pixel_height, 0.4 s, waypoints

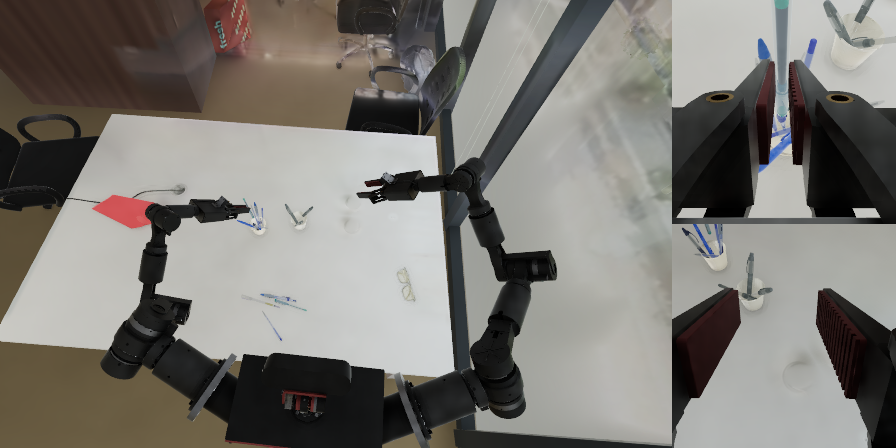R 119 1005 692, -64 67 38, 52 1 86, 47. L -334 1200 726, 58 67 46, 69 -11 -72, 8. Camera 1367, 2 88 48, 100 -2 0

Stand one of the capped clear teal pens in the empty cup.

R365189363499499501502 L246211150499500500495
